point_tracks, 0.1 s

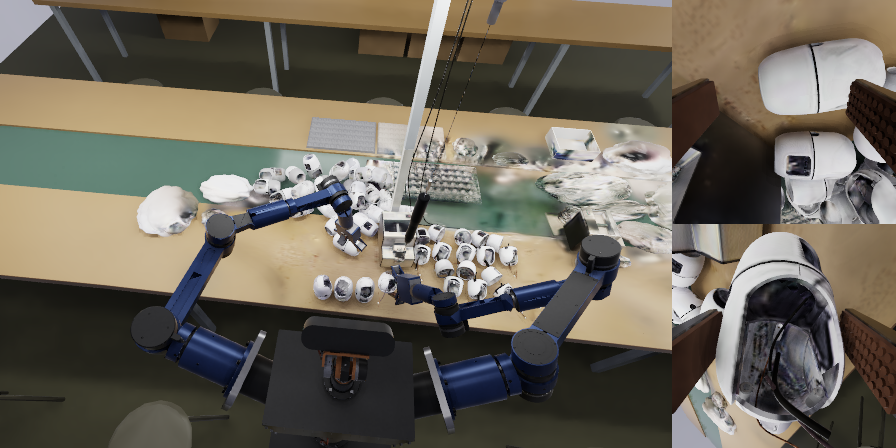R 189 205 1238, -29 2 96, 13 99 2, 68. L 59 75 1360, 12 41 90, -74 -57 36, 73. Camera 1285, 3 -55 -83
0: (406.4, 287.7, 1.123)
1: (388.3, 270.2, 1.238)
2: (391.5, 295.0, 1.239)
10: (348.5, 231.3, 1.251)
11: (342.2, 236.4, 1.376)
12: (360.6, 250.7, 1.343)

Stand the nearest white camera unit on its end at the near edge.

0: (406.6, 289.1, 1.133)
1: (389.9, 273.8, 1.249)
2: (390.3, 295.9, 1.245)
10: (348.6, 231.8, 1.255)
11: (340.9, 237.6, 1.379)
12: (361.9, 249.2, 1.350)
